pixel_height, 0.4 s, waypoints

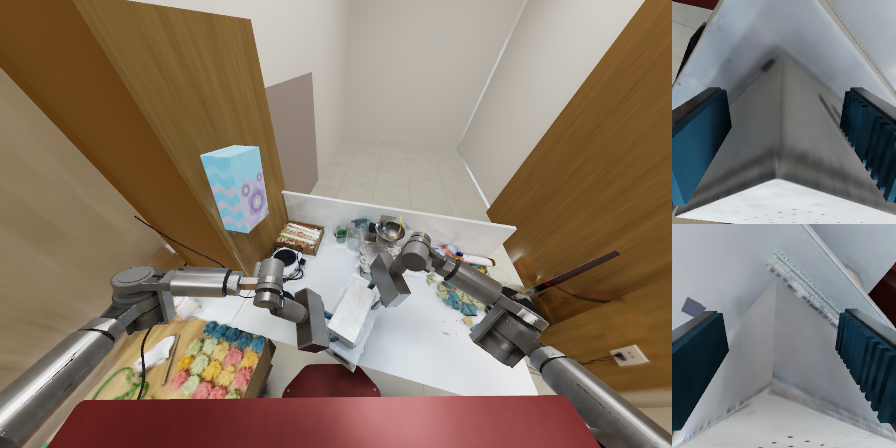R 138 652 295, -28 96 -6, 21 0 -98, 57. L -4 660 200, 46 88 9, -21 1 98, 58. Base. Camera 854, 1 70 72, 100 -1 0

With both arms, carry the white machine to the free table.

R372298202501500501498 L332327195501500499498 B506501522
